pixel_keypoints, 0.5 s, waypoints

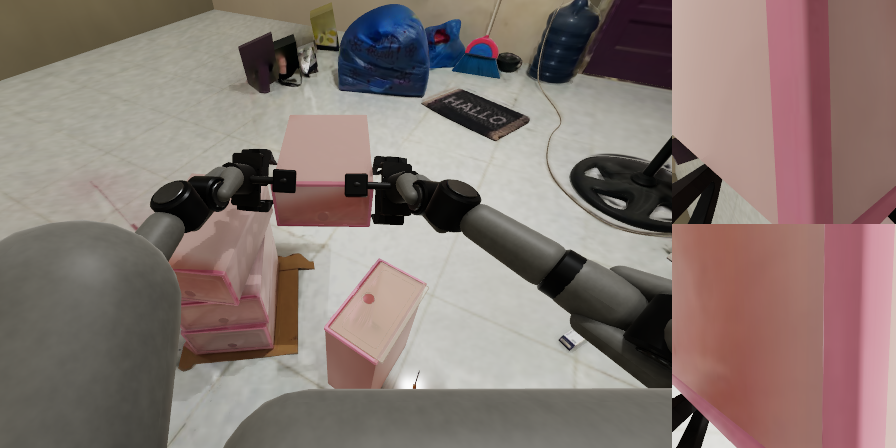R 87 -65 724, -36 3 93, 2 -100 4, 89. L -141 -91 722, 38 -6 92, -5 99 9, 77. Base. Camera 879, -1 -69 -72

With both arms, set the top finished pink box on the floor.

R590466558558511548558436549 L429457561458490551460426553 B500500499
